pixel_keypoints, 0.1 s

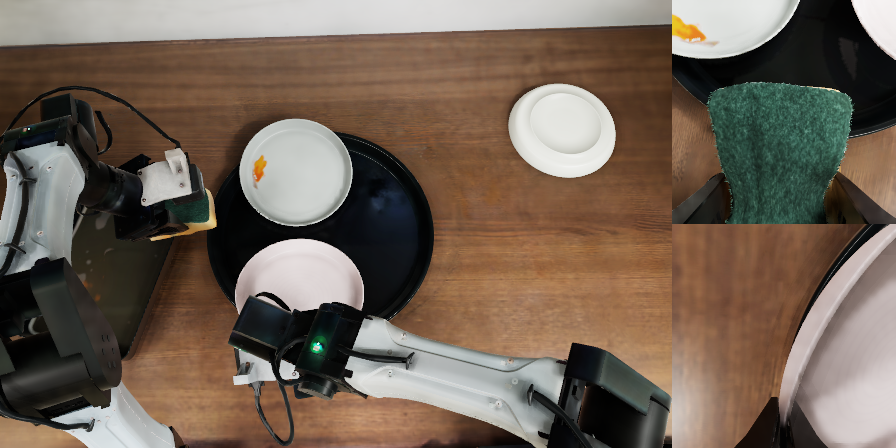R -33 169 807, -11 15 98, -17 -98 13, 5. L -228 -16 852, 48 22 85, 24 90 -36, 48. Camera 905, 0 -37 -93

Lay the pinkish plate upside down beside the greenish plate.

R486692499478695499475673498 L276451500346513501339454499
